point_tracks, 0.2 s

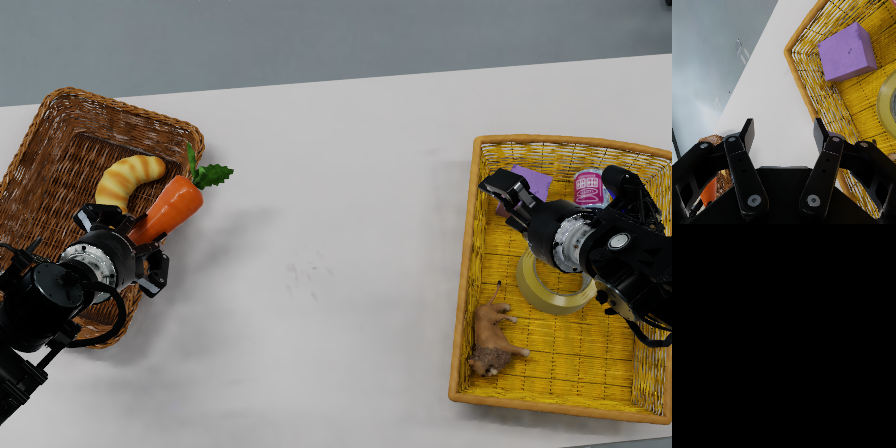R 209 -29 1081, -36 -31 88, 58 66 47, 66. L -239 9 1089, 21 -28 93, -69 -72 -6, 31. Camera 1167, 0 -35 -94
0: (556.7, 231.1, 0.975)
1: (483.8, 178.1, 1.060)
2: (517.0, 223.7, 1.101)
10: (104.8, 261.4, 0.977)
11: (134.6, 216.2, 1.087)
12: (162.6, 245.2, 1.091)

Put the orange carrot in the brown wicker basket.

0: (590.2, 227.9, 0.999)
1: (517.3, 176.1, 1.087)
2: (560.6, 215.2, 1.126)
10: (58.4, 266.2, 0.989)
11: (92.6, 230.0, 1.102)
12: (105.7, 238.6, 1.103)
